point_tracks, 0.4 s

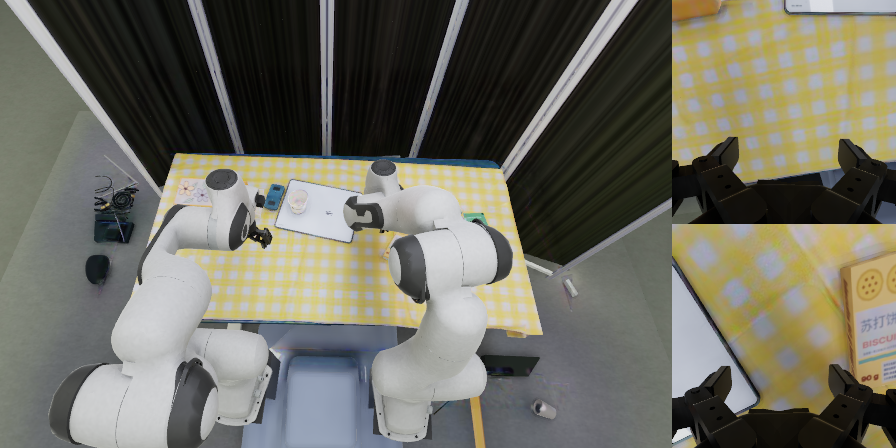R 128 -3 1296, -1 47 88, 77 57 -30, 85. L -258 53 1089, -2 47 88, 97 21 -9, 85. Camera 1232, 2 -46 -89
0: (375.4, 205.9, 1.190)
1: (360.3, 214.9, 1.311)
2: (383.7, 231.8, 1.280)
10: (241.4, 223.0, 0.983)
11: (266.5, 245.5, 1.085)
12: (233.1, 238.1, 1.094)

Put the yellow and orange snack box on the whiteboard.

0: (393.3, 213.2, 1.178)
1: (375.5, 222.1, 1.297)
2: (400.7, 237.9, 1.270)
10: (241.4, 223.0, 0.983)
11: (266.5, 245.5, 1.085)
12: (233.0, 238.1, 1.093)
